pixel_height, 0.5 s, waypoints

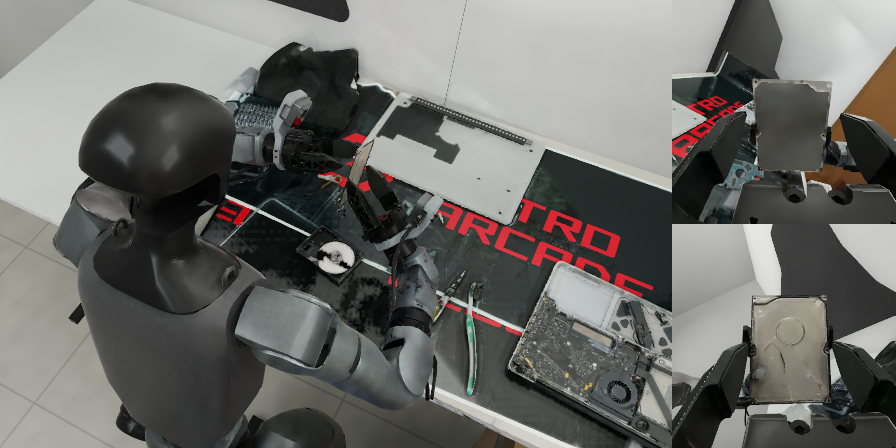R 40 675 547, -50 -58 65, 40 51 76, 71. L 18 653 570, 91 -22 -35, -41 -50 -76, 81. Camera 864, 0 82 57, 100 0 0

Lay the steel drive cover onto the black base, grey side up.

R361180189500500500489 L354162209501500502501
